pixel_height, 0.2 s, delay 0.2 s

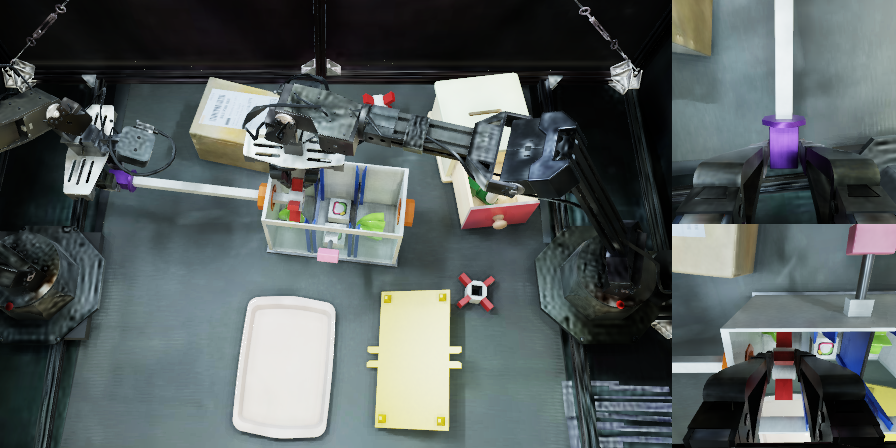R -59 938 451, 0 100 0, 99 0 -13, 18. L -359 956 467, 17 98 -1, -12 1 -99, 24. Camera 1066, 0 93 37, 100 0 0

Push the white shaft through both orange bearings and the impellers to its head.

R298182128500500500482 L127180110499500500476
